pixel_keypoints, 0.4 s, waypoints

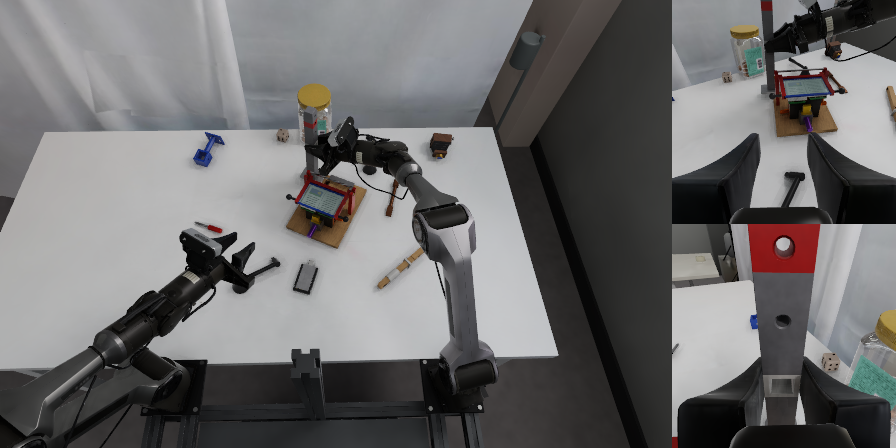R -60 -201 1029, -89 -21 41, 41 -79 47, 24. L -197 41 845, 47 -50 73, 86 45 -25, 39. Camera 951, 1 -50 -87

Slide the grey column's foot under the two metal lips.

R520396505477390511480382500 L365581500418541499393519501
